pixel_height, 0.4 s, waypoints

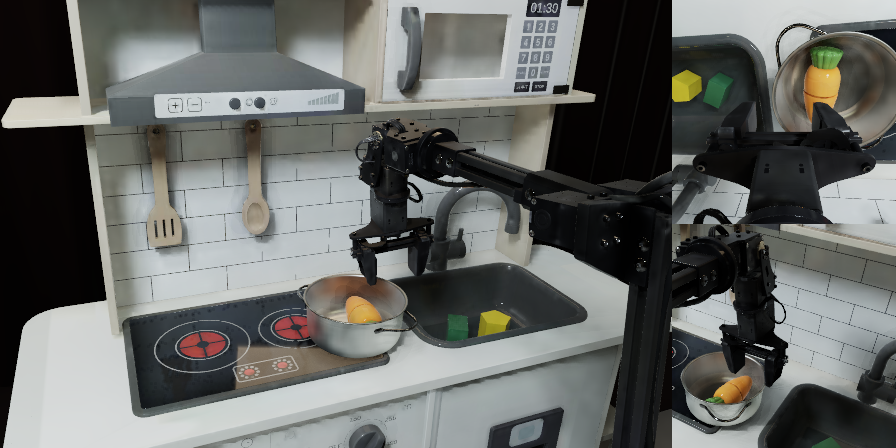R 75 298 618, 7 99 11, -95 10 -29, 52. Camera 385, 1 37 93, 100 -3 0

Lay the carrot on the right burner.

R365273087501503498501
